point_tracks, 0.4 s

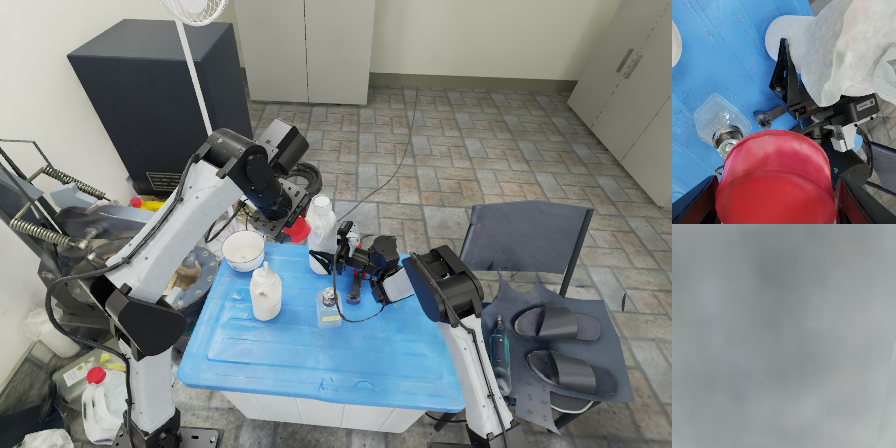R -42 53 918, -91 -35 23, 41 -65 64, 73. L -87 3 685, 20 40 90, 53 -82 24, 55. Camera 791, 2 -69 -72
0: (361.7, 260.2, 0.890)
1: (312.7, 256.0, 0.888)
2: (327.9, 232.1, 0.947)
10: (270.3, 198.0, 0.577)
11: (302.9, 210.8, 0.694)
12: (282.3, 241.0, 0.676)

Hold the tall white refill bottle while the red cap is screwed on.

0: (361.4, 260.0, 0.890)
1: (315.8, 250.6, 0.901)
2: (324.4, 237.1, 0.935)
10: (270.4, 197.9, 0.577)
11: (297.4, 218.8, 0.689)
12: (288.0, 232.6, 0.681)
